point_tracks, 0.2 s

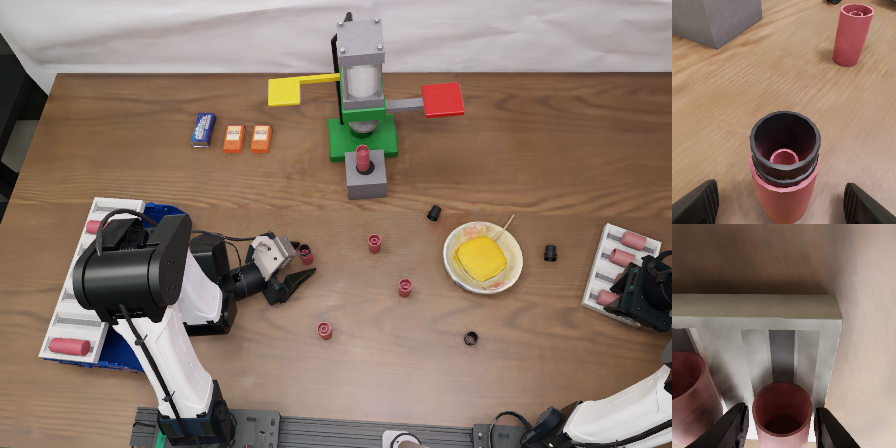R 472 128 815, -19 29 94, -45 82 -34, 35. L -65 67 907, 81 -30 51, 53 75 -40, 59. Camera 856, -8 -42 -90
0: (675.3, 288.3, 0.702)
1: (619.1, 285.5, 0.824)
2: (610.7, 314.2, 0.805)
10: (243.8, 282.3, 0.846)
11: (312.0, 276.0, 0.891)
12: (291.2, 243.3, 0.922)

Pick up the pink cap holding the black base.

0: (673.0, 287.2, 0.705)
1: (615.8, 289.3, 0.824)
2: (610.2, 309.6, 0.810)
10: (244.0, 282.3, 0.846)
11: (306.6, 267.5, 0.900)
12: (296.6, 251.7, 0.915)
